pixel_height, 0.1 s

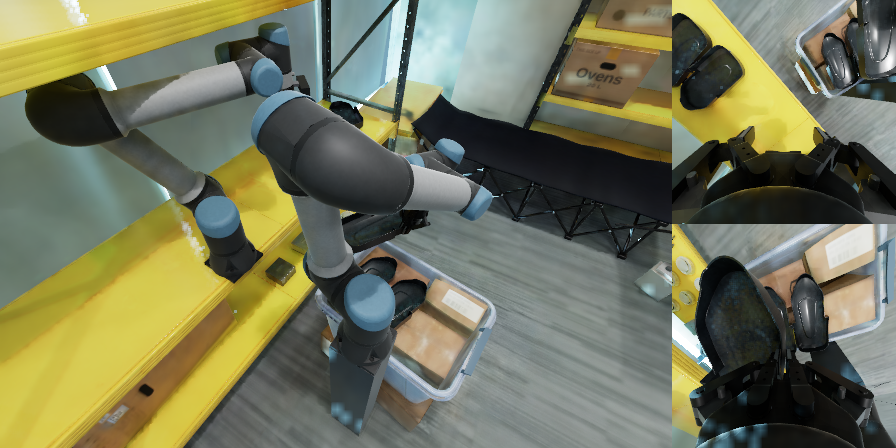R 221 731 681, -26 96 -7, 46 6 -89, 8. L -160 530 919, 0 100 2, 25 2 -97, 85. Camera 848, 0 72 69, 100 0 0

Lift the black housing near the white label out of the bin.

R389212166500505500492 L287132319
